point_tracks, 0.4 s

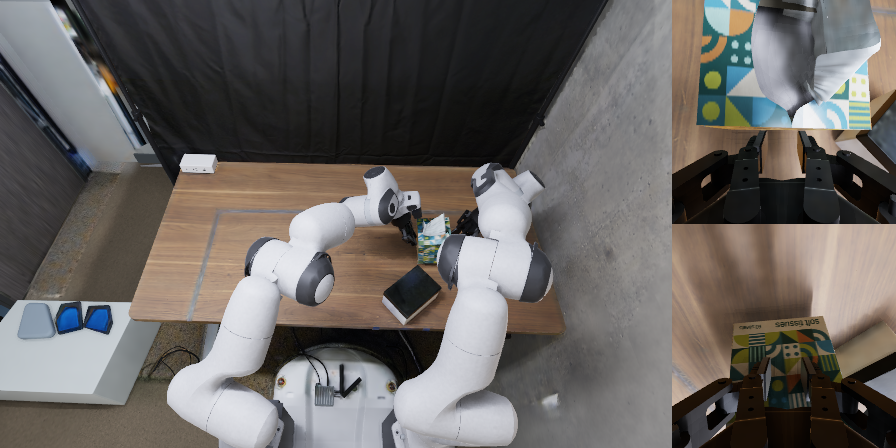R 419 45 1319, -52 54 66, -7 74 -67, 28. L 272 50 1337, 48 63 61, -8 72 -69, 28. Camera 1236, 0 -56 -83
0: (482.2, 218.0, 1.240)
1: (454.6, 231.6, 1.335)
2: (456.5, 242.1, 1.303)
10: (400.0, 216.3, 1.264)
11: (413.1, 243.2, 1.320)
12: (412.2, 233.1, 1.353)

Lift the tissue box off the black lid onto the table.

0: (473.1, 218.9, 1.250)
1: (445.5, 232.4, 1.343)
2: (447.2, 242.6, 1.310)
10: (405.5, 213.8, 1.258)
11: (418.9, 240.6, 1.314)
12: (417.9, 230.4, 1.347)
